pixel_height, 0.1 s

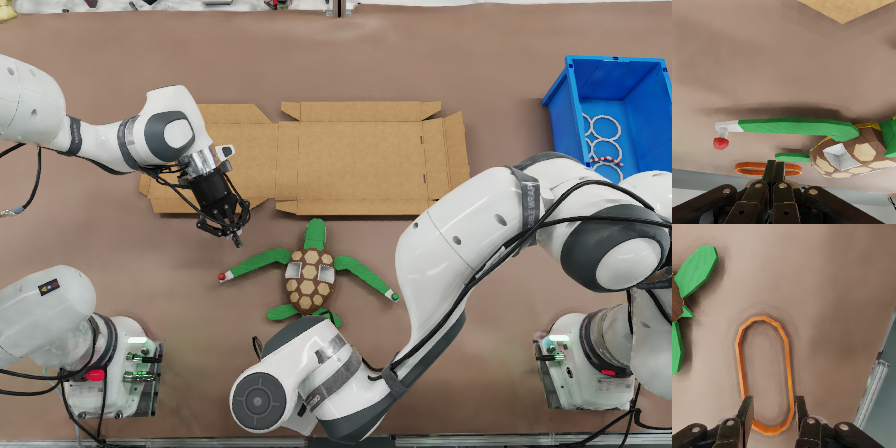R -115 936 15, -5 100 8, 30 9 -95, 36. L -224 942 317, 34 66 -67, 88 2 47, 0. Camera 1036, 0 93 36, 100 0 0

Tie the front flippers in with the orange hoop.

R276386104490500494499 L239241101498500496500
